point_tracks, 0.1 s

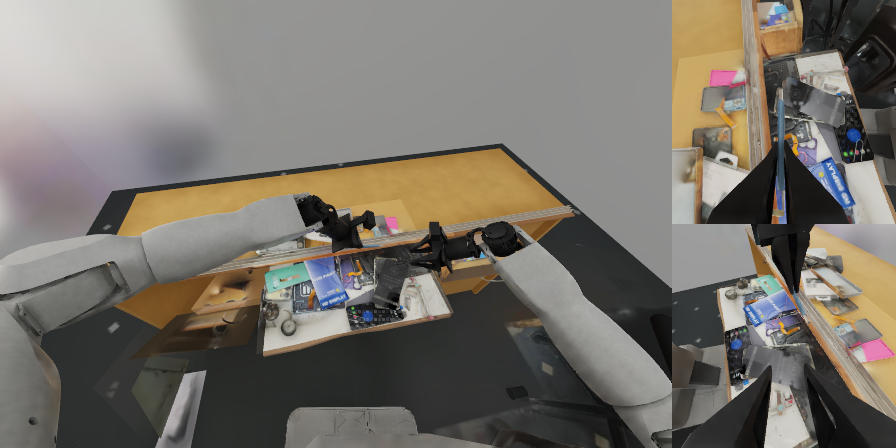R 223 94 670, -80 27 54, 18 -75 63, 37. L 68 62 703, 62 44 65, 4 81 -59, 8. Base. Camera 727, 0 -63 -77
0: (459.4, 247.9, 0.605)
1: (414.3, 265.4, 0.652)
2: (413.7, 248.6, 0.688)
10: (333.7, 227.6, 0.625)
11: (359.3, 248.8, 0.695)
12: (358.4, 240.9, 0.711)
base: (0.000, 0.000, 0.000)

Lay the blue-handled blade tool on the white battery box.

0: (462.4, 252.6, 0.596)
1: (415.7, 267.5, 0.650)
2: (416.9, 250.5, 0.686)
10: (325.3, 220.6, 0.630)
11: (351.5, 239.6, 0.706)
12: (350.8, 233.7, 0.717)
